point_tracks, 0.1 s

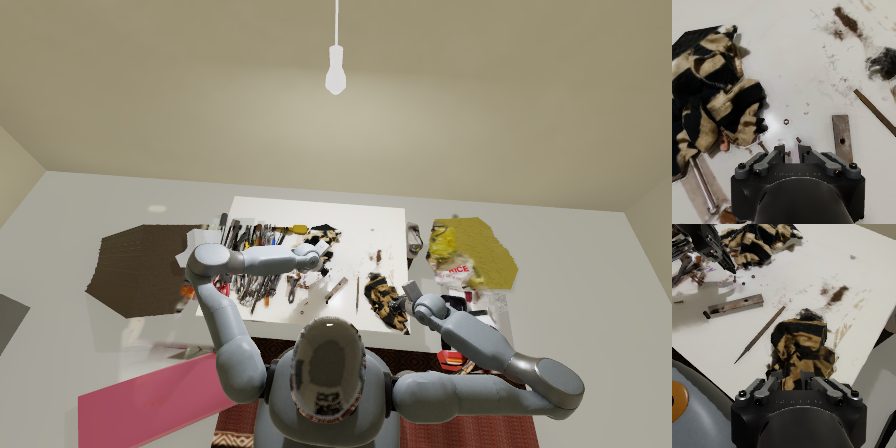R 217 307 1297, -28 14 95, 85 -42 31, 24. L -49 215 1459, 21 33 92, 74 57 -37, 18. Camera 1376, 1 -56 -83
0: (404.8, 303.9, 1.183)
1: (386.0, 303.8, 1.290)
2: (394.8, 298.3, 1.304)
10: (318.2, 266.3, 1.348)
11: (328.3, 274.6, 1.452)
12: (322.1, 269.3, 1.466)

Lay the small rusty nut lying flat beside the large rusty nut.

0: (404.8, 303.8, 1.183)
1: (385.9, 303.8, 1.290)
2: (394.8, 298.3, 1.304)
10: (320.4, 264.8, 1.357)
11: (330.2, 272.6, 1.461)
12: (323.9, 267.7, 1.475)
